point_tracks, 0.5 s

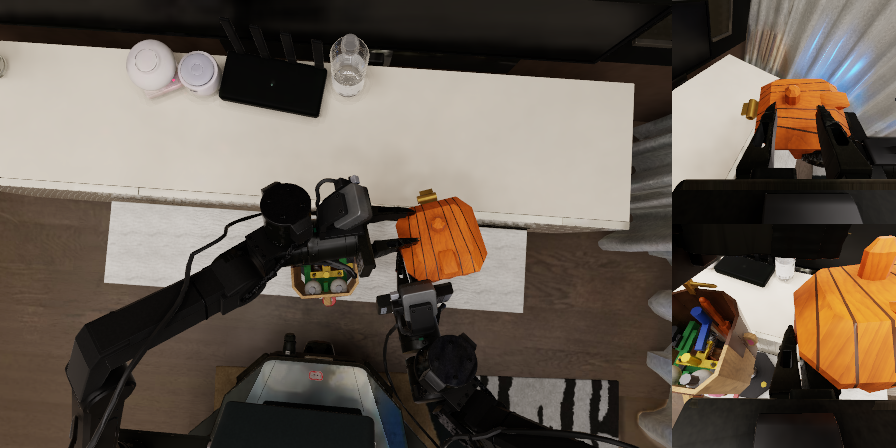R 101 53 623, -17 -90 39, 98 -19 -1, 3. L 103 5 570, 98 -13 13, 17 90 -40, 37. Camera 870, -1 -5 -100
0: (424.0, 340.6, 0.575)
1: (396.0, 260.7, 0.623)
2: (411.4, 257.7, 0.622)
10: (324.7, 239.5, 0.554)
11: (416.4, 246.9, 0.559)
12: (406.1, 209.0, 0.582)

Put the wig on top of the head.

0: (423.9, 340.6, 0.576)
1: (397.1, 260.4, 0.623)
2: (410.3, 257.9, 0.622)
10: (343.5, 236.1, 0.561)
11: (433.9, 243.4, 0.566)
12: (423.2, 206.4, 0.588)
